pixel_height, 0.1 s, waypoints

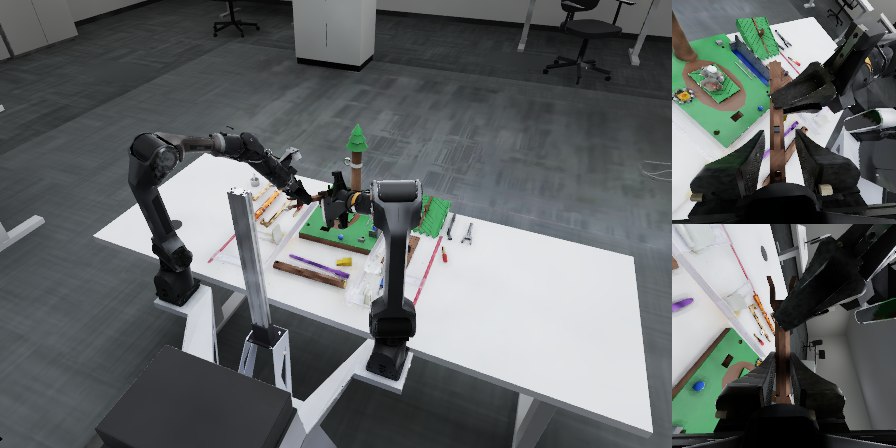R -41 727 1037, -65 33 69, -11 -93 35, 18. L -91 721 1026, 69 72 -5, 33 -37 -87, 38. Camera 926, 0 62 78, 100 1 0

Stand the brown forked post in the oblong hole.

R324197199500499500482 L306199199499499500487
